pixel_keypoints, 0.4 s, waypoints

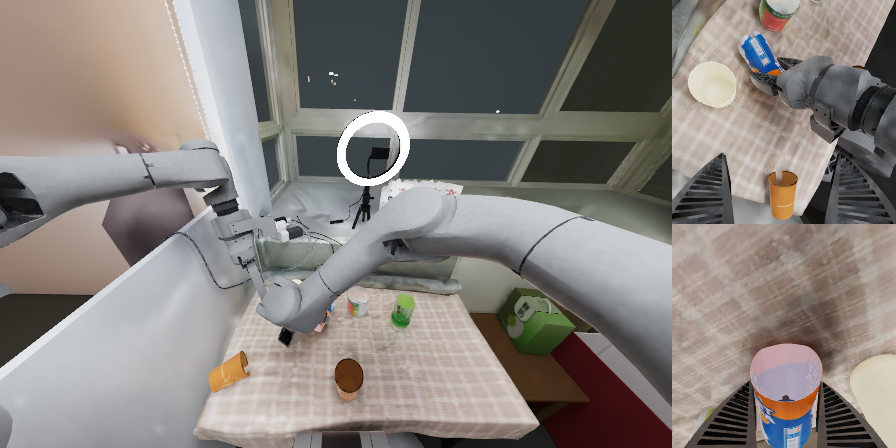R -57 326 697, 19 49 85, -87 -31 38, 70. L -207 191 552, 25 92 30, 47 16 -87, 119. Base. Camera 668, 2 -86 -50

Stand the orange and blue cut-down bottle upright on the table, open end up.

R474623486492640491474623484 L412545500432618500425585500 B500500500
